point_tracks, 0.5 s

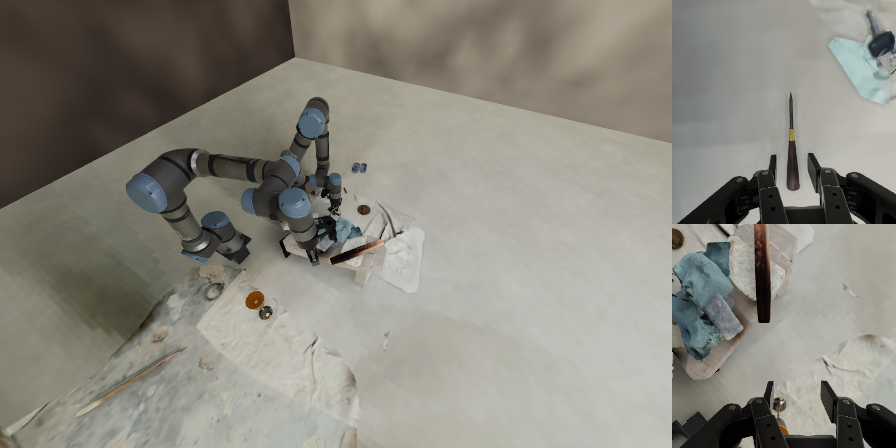R -81 118 831, 8 58 81, 33 75 -57, 53. L -5 -85 1593, 0 60 80, 56 -66 50, 37. Camera 1245, 0 -60 -80
0: (307.6, 239.2, 0.734)
1: (311.0, 248.2, 0.852)
2: (316.5, 265.1, 0.811)
10: (335.2, 200.1, 1.497)
11: (337.5, 209.3, 1.607)
12: (332.9, 214.5, 1.578)

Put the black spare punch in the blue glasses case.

0: (307.6, 239.2, 0.734)
1: (311.0, 248.3, 0.852)
2: (316.5, 265.0, 0.811)
10: (335.2, 200.9, 1.503)
11: (337.4, 210.0, 1.613)
12: (332.9, 215.1, 1.585)
